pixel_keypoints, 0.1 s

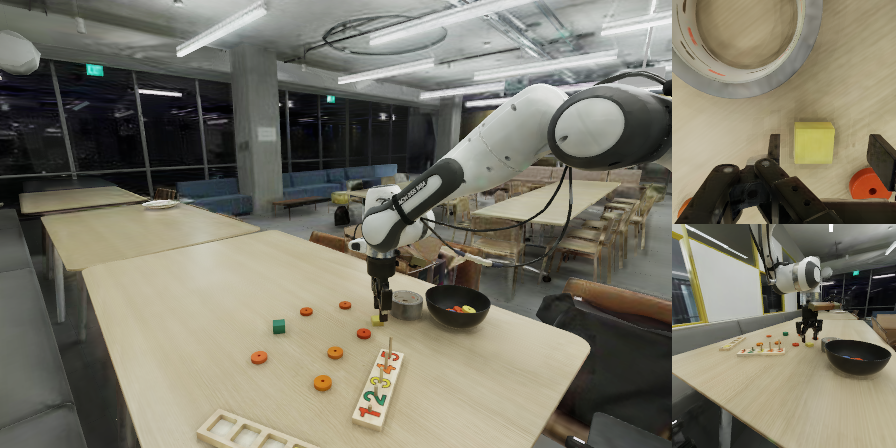R 121 241 886, 2 97 24, 9 24 -97, 63. Camera 482, -1 -97 -24

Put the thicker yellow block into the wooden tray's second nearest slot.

R543576503539626498546647507
